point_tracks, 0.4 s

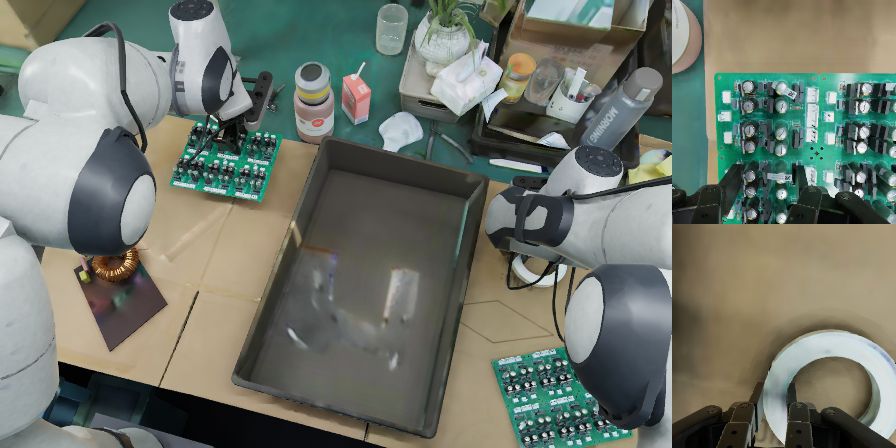R 378 70 1037, 0 46 89, 100 5 -2, 22. L -213 -183 1093, 3 45 89, -21 87 -43, 48. Camera 974, 0 -46 -89
0: (537.9, 231.5, 0.931)
1: (507.0, 256.9, 1.037)
2: (527.1, 258.0, 1.036)
10: (226.5, 104.3, 0.986)
11: (234.4, 153.2, 1.078)
12: (243.7, 128.3, 1.108)

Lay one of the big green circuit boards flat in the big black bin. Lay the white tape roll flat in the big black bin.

0: (545.0, 212.8, 0.839)
1: (516.0, 243.0, 0.945)
2: (526.6, 243.6, 0.945)
10: (223.9, 101.2, 0.906)
11: (233.7, 146.9, 1.006)
12: (237.8, 136.0, 1.019)
